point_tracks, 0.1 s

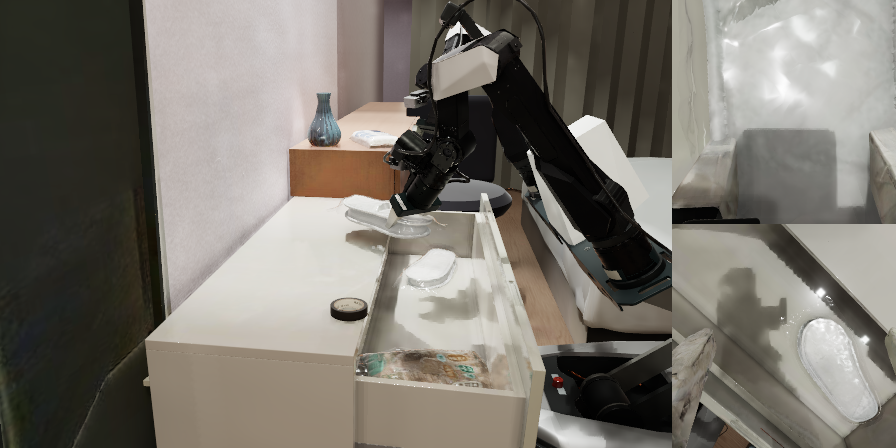R 218 -172 1463, -40 92 -1, -56 -23 79, 101. L 143 -3 1277, -33 59 74, 85 -16 50, 61. Camera 699, -1 -96 -28
0: (443.9, 109.5, 1.464)
1: (442.0, 157.7, 1.415)
2: (408.5, 150.8, 1.511)
10: (426.9, 187.1, 1.188)
11: (417.1, 219.8, 1.297)
12: (387.0, 225.7, 1.256)

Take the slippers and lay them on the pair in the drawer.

0: (439.9, 109.0, 1.461)
1: (443.7, 157.8, 1.413)
2: (405.0, 151.5, 1.499)
10: (425.6, 184.7, 1.186)
11: (413.2, 218.3, 1.288)
12: (396.7, 220.5, 1.272)
